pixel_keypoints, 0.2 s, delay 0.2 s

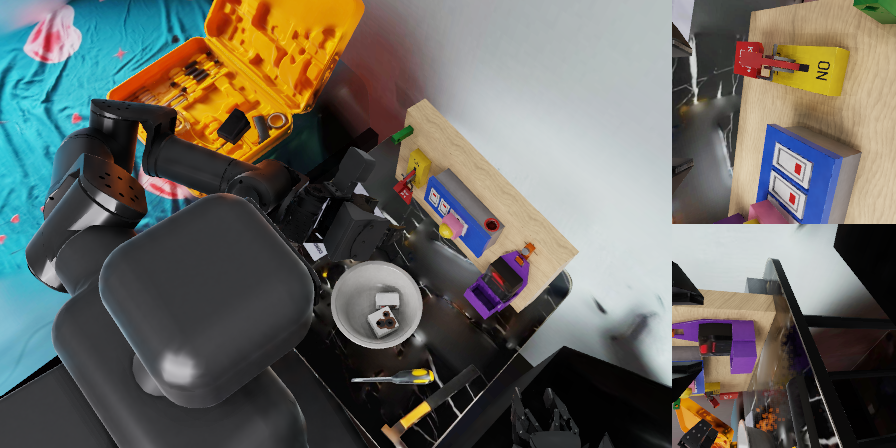R 321 284 926, -1 -62 78, -100 2 0, 42. L 99 -10 1099, 71 1 70, 56 60 -57, 75. Camera 1086, 0 -45 -89

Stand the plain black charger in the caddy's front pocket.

R718859500712758500677759500 L491454512547488513516447517
